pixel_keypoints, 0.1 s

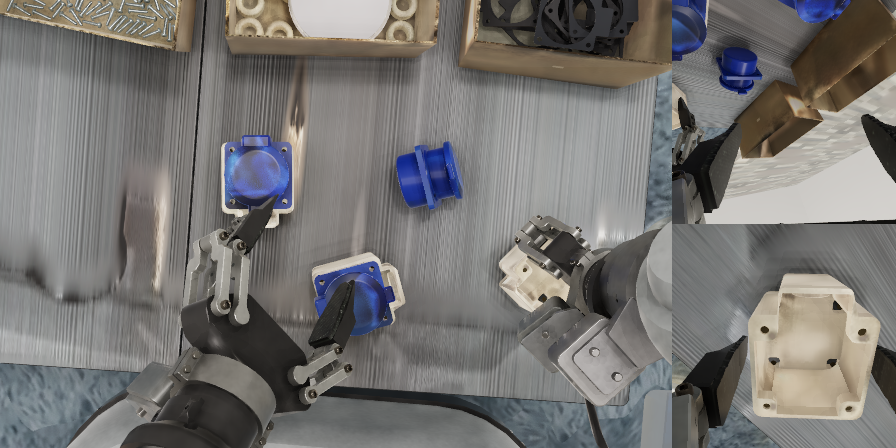R 198 43 686, -3 -3 100, -71 -70 -4, 76. L -17 14 510, 34 -62 71, -61 -72 -34, 77. Camera 712, 4 3 -100

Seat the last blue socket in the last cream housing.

R779592458764624466683511464 L401733500428450498520607501
